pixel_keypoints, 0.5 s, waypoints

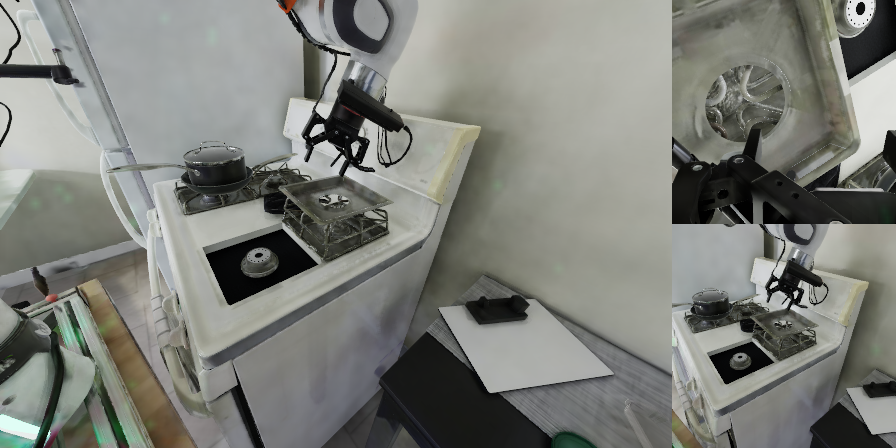R -30 -132 553, -43 81 40, -87 -27 -41, 88. Camera 353, 5 -85 -53

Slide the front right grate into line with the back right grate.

R507345492504431494464406494
